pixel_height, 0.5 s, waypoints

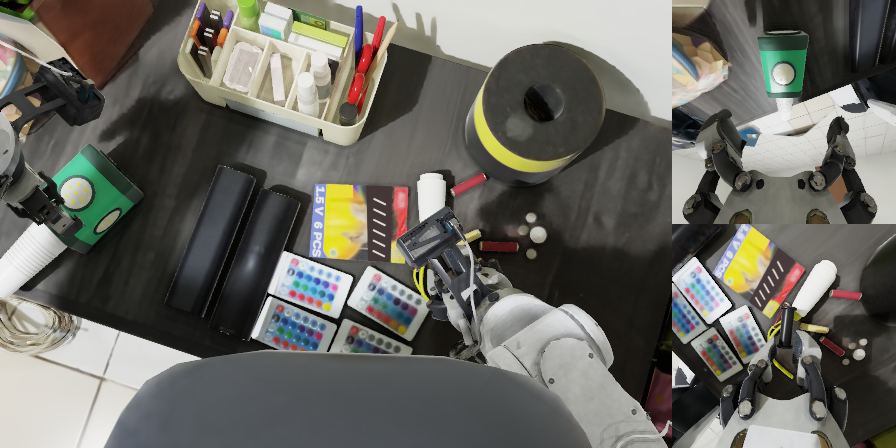R 130 1012 113, -31 83 46, 83 0 56, 22. L -330 897 188, -1 100 -1, 72 0 -70, 116. Camera 1065, 0 99 17, 100 0 0

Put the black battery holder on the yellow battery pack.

R380252054500491501478 L035190170500500500501
